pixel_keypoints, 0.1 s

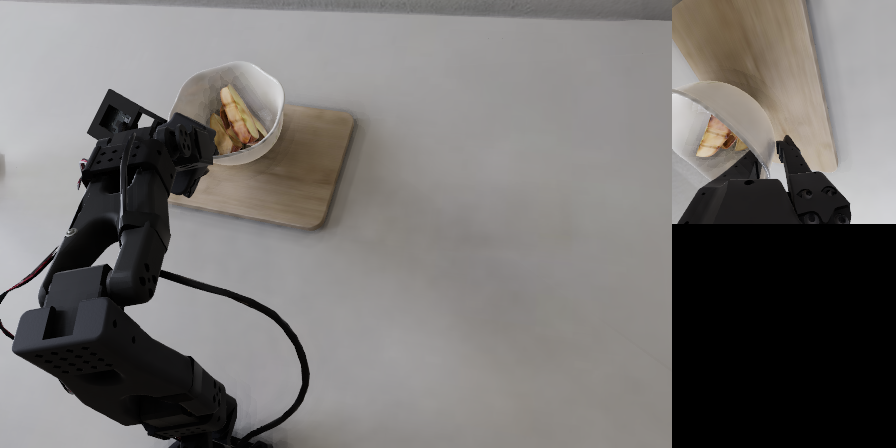R -140 -60 542, 6 -6 100, -47 88 8, 6. Camera 488, -13 -45 -88

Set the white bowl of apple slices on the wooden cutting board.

R325418519374415515365440514
